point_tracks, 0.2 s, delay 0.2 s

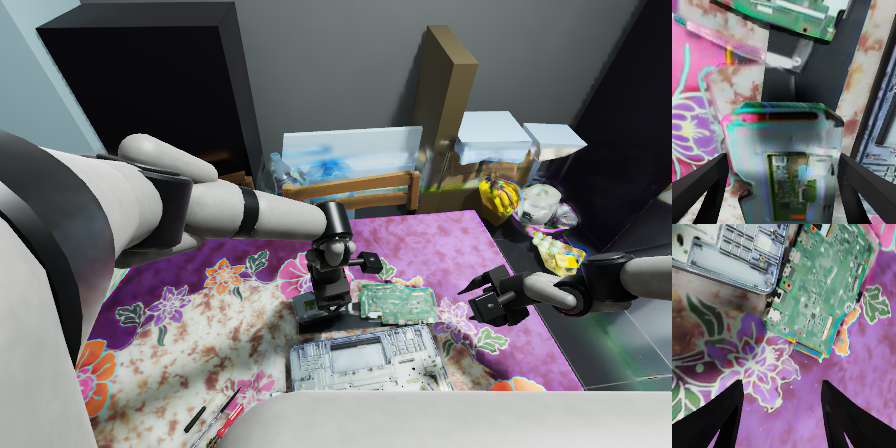R 272 164 677, -52 41 75, -36 -90 24, 49. L -15 157 714, 1 69 72, 26 69 -67, 68. Base. Camera 695, 0 -69 -72
0: (525.0, 289.0, 0.587)
1: (476.9, 320.7, 0.669)
2: (461.6, 288.4, 0.685)
10: (327.5, 263.0, 0.628)
11: (334.2, 314.8, 0.685)
12: (324.1, 280.5, 0.744)
base: (0.000, 0.000, 0.000)

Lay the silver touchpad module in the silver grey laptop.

0: (525.0, 289.1, 0.587)
1: (477.0, 321.0, 0.668)
2: (461.5, 288.4, 0.685)
10: (327.1, 264.0, 0.626)
11: (332.2, 312.8, 0.688)
12: (323.4, 283.4, 0.737)
